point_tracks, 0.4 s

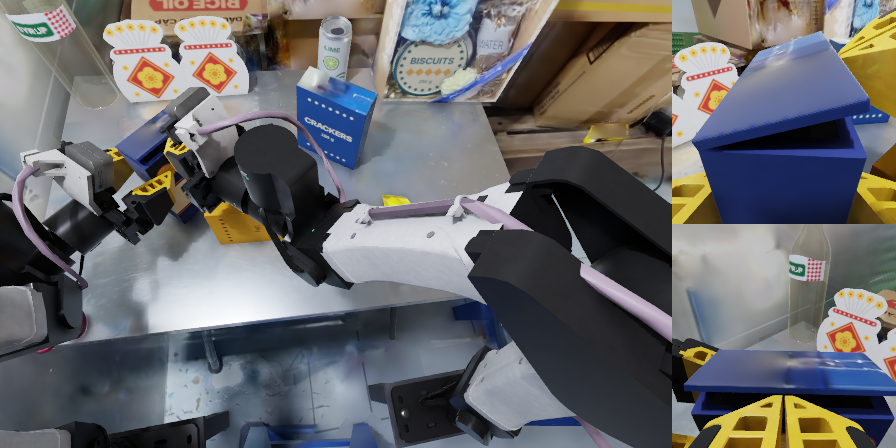R -197 -101 440, -82 -49 28, 57 -73 38, 0. L -252 -74 476, 53 -71 47, 84 53 -15, 50. Camera 551, 9 -41 -91
0: (251.0, 188.1, 0.406)
1: (173.1, 148.7, 0.437)
2: (184.8, 138.4, 0.444)
10: (72.2, 232.8, 0.420)
11: (169.8, 182.2, 0.471)
12: (130.9, 156.3, 0.481)

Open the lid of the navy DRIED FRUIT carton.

0: (250.4, 186.3, 0.406)
1: (172.6, 146.7, 0.436)
2: (184.4, 136.5, 0.444)
10: (72.0, 232.8, 0.420)
11: (166.8, 180.2, 0.471)
12: (133.7, 158.2, 0.480)
